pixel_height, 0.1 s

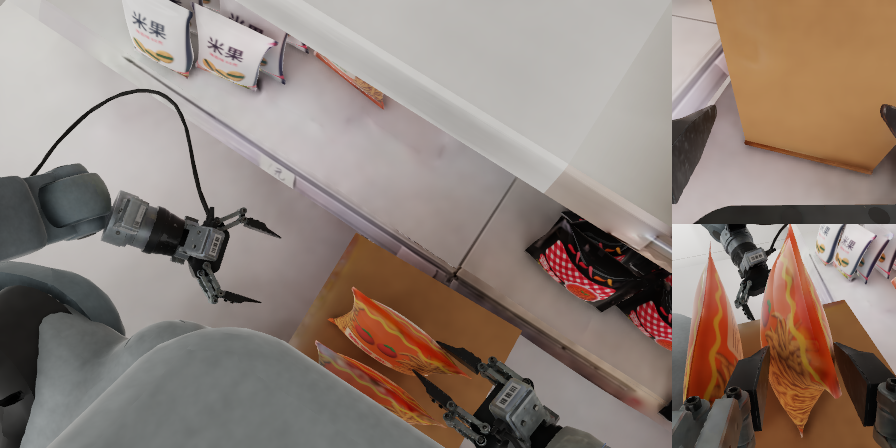R 112 774 10, -67 47 57, 67 6 74, 43. L -98 975 148, 87 43 -25, -27 0 -96, 101. Camera 1080, 0 98 22, 100 0 0

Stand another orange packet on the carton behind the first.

R437359308501500499507 L271270105500500500501
